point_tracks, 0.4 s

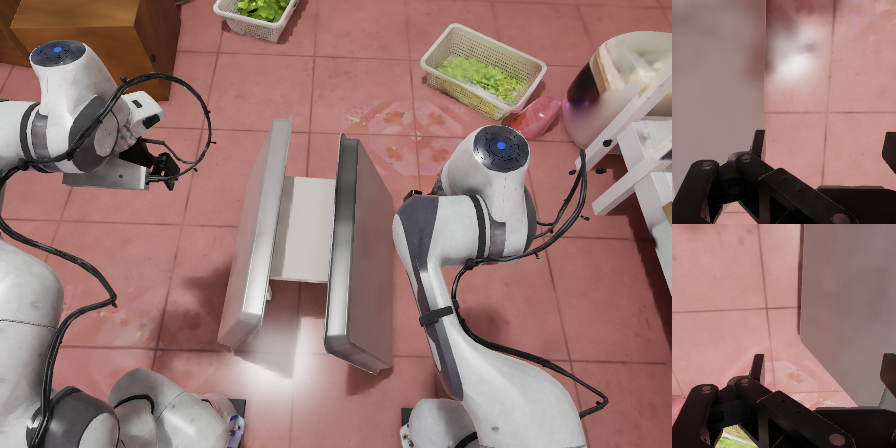R 205 -21 848, 1 22 98, -100 -7 3, 88. L -387 -79 868, -3 45 89, -100 -5 -1, 88. Camera 1259, 3 -45 -89
0: (452.1, 197.2, 0.731)
1: (463.6, 215.5, 0.846)
2: (410.2, 211.8, 0.849)
10: (125.5, 151.2, 0.761)
11: (123.8, 184.8, 0.868)
12: (175.9, 187.5, 0.868)

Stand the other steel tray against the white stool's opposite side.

0: (452.2, 202.9, 0.728)
1: (461.5, 219.0, 0.846)
2: (408.2, 215.9, 0.845)
10: (125.6, 151.2, 0.761)
11: (123.7, 184.8, 0.868)
12: (175.9, 187.5, 0.868)
